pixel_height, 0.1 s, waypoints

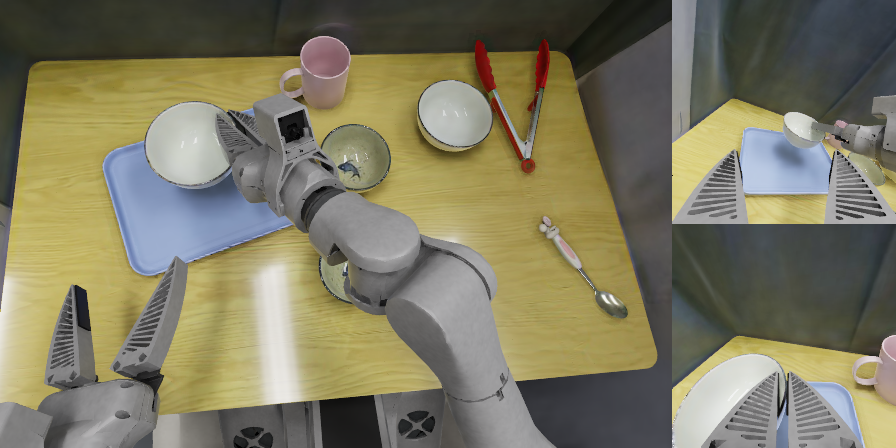R -118 523 307, -55 47 69, 83 21 52, 10. L -198 460 67, -6 37 93, 93 -32 19, 119. Camera 640, 7 96 29, 100 -7 0

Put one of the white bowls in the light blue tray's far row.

R208119110500497500490 L127282179500500500499
